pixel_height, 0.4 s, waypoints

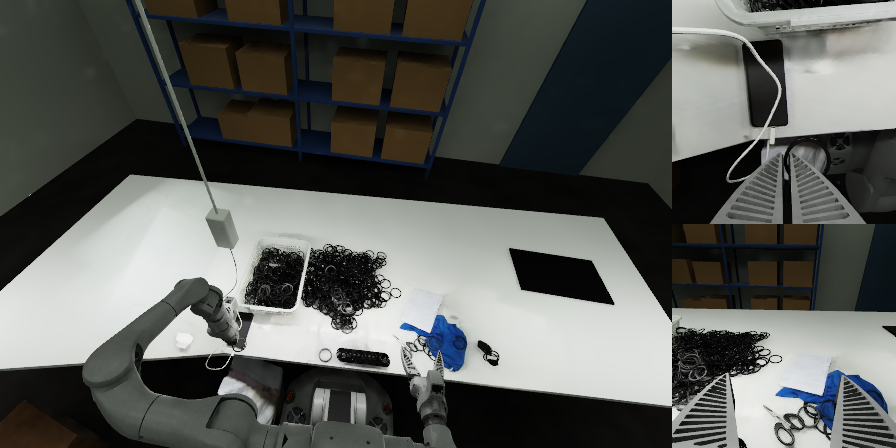R 338 1052 373, 11 37 92, 99 -1 -12, 119. L -366 1154 436, 1 100 0, 98 -1 -18, 6. Camera 1280, 2 73 69, 100 -3 0

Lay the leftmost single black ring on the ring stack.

L271344096501538501494
